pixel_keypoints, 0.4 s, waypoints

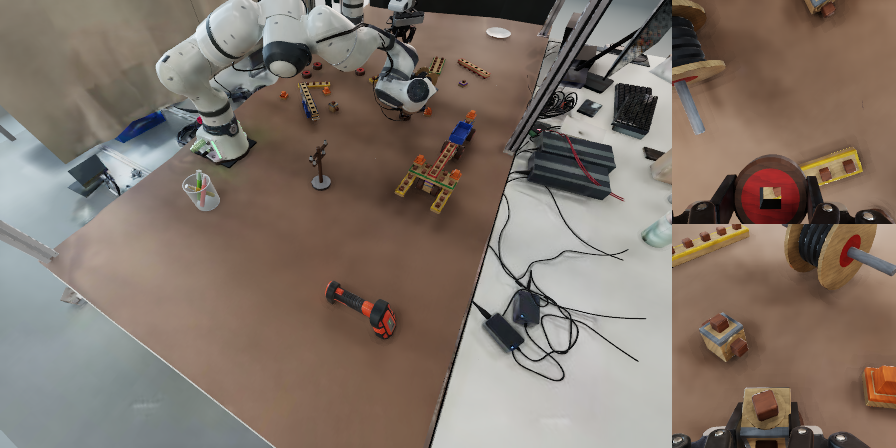R 306 -496 1210, 14 -22 96, 98 14 -12, 32. L 280 -797 1281, 2 56 83, -98 18 -11, 51. Camera 765, -2 -56 -83

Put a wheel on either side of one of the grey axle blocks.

R573323500562330500578332499 L565197500557243502564242498
